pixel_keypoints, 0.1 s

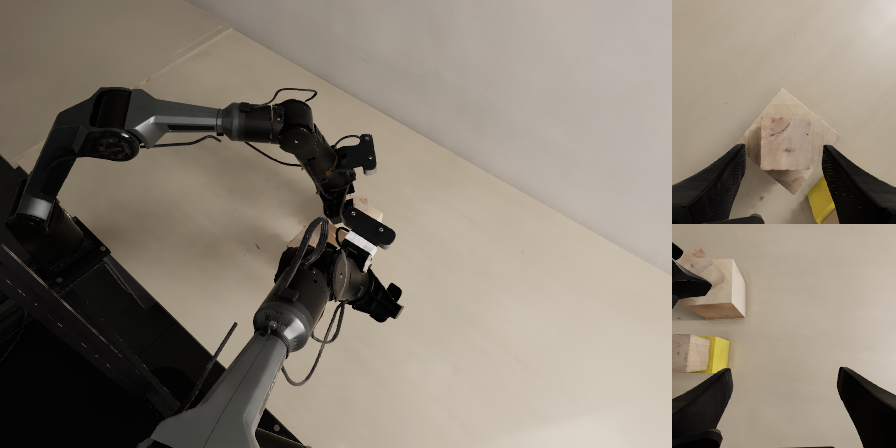R 43 89 740, 31 16 94, 79 50 -35, 92. L 25 -38 900, 39 51 77, 6 82 -57, 66. Camera 837, 0 -57 -82

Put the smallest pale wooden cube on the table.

R504579500 L494423520523503520519453515
